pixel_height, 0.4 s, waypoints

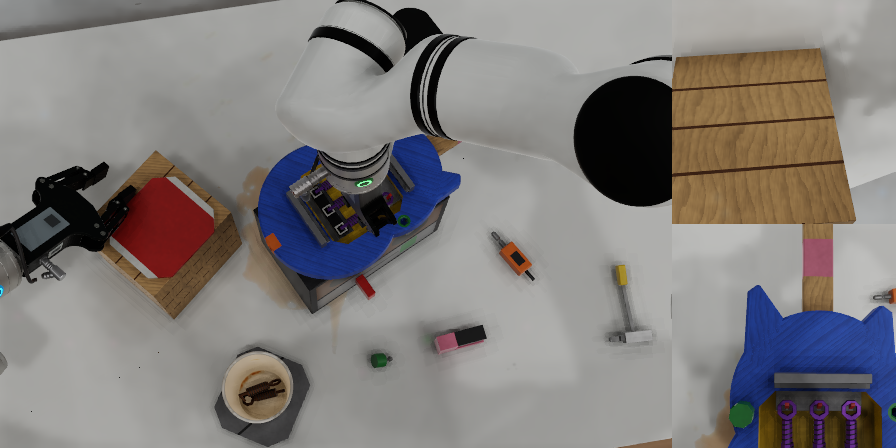R 23 857 274, 5 100 4, 56 0 -83, 18. L -231 897 309, 51 52 68, -76 -8 64, 30. Camera 1037, 0 96 29, 100 0 0

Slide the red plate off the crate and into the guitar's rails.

R360207181500500500499 L126204139500500502501
